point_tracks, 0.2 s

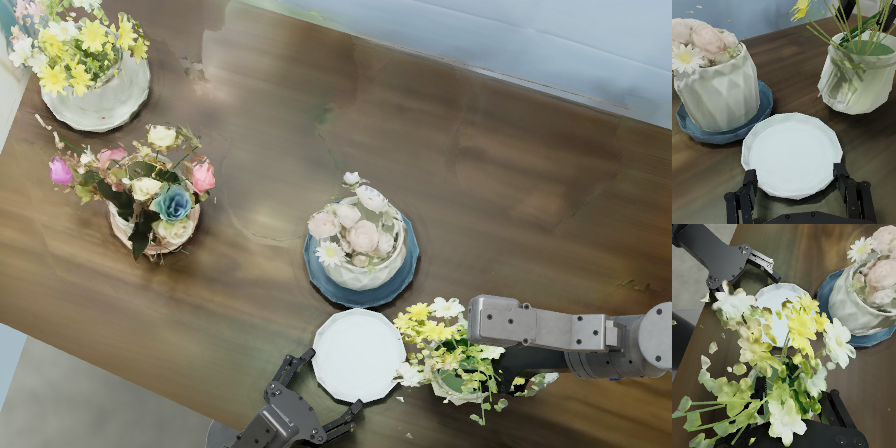R 141 137 1023, -65 13 74, 9 -96 25, 38. L -6 183 1115, 69 -56 46, 69 70 -18, 72. Camera 1152, 0 -25 -97
0: (562.7, 348.7, 0.933)
1: (467.2, 380.2, 1.015)
2: (470.4, 325.7, 1.030)
10: (255.1, 451.5, 1.059)
11: (358.5, 411.7, 1.106)
12: (303.5, 353.2, 1.123)

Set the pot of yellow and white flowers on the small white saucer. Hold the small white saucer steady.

0: (565.9, 346.7, 0.922)
1: (470.0, 360.0, 1.009)
2: (471.1, 341.0, 1.014)
10: (255.3, 451.7, 1.059)
11: (358.5, 411.7, 1.106)
12: (303.5, 353.3, 1.123)
